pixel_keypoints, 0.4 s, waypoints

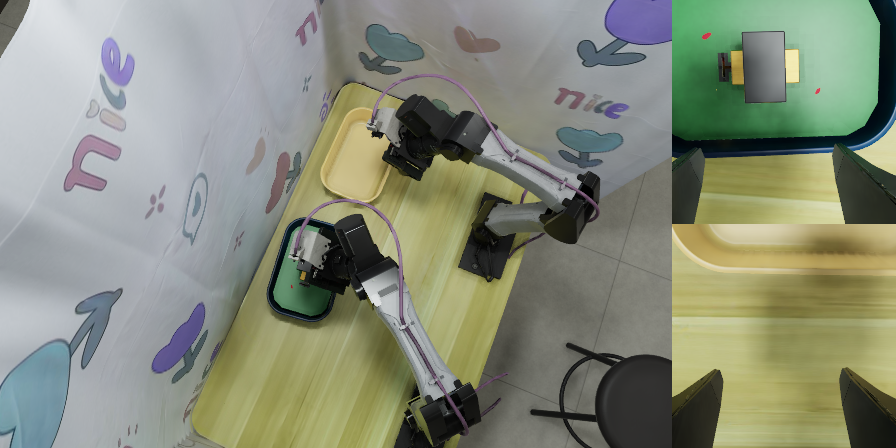R 158 -144 1221, -44 4 90, 37 -90 22, 59. L -21 88 1168, -62 -3 78, 28 -94 19, 64. Camera 1348, 0 -23 -97

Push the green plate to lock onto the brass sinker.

done
